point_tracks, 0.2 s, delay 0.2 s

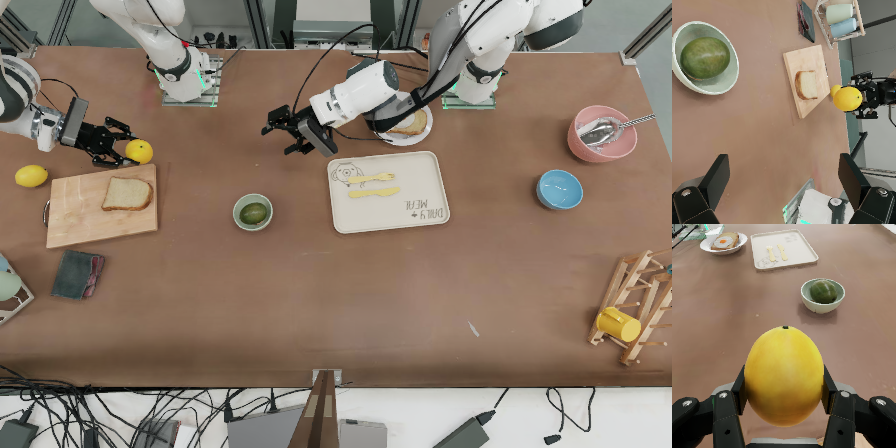R -555 -202 953, 83 22 51, -8 96 -28, 62. L -169 -219 910, -84 33 44, -54 -42 -73, 88. Camera 1035, 1 -33 -95
0: (88.4, 137.5, 0.892)
1: (143.1, 139.5, 0.965)
2: (136.1, 165.5, 0.942)
10: (309.3, 122.6, 0.858)
11: (259.3, 130.5, 0.871)
12: (286.5, 154.4, 0.950)

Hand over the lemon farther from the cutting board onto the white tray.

0: (109.6, 149.6, 0.894)
1: (161.3, 151.3, 0.952)
2: (159.6, 164.8, 0.940)
10: (294.1, 121.2, 0.850)
11: (244.2, 132.8, 0.860)
12: (273.3, 151.9, 0.946)
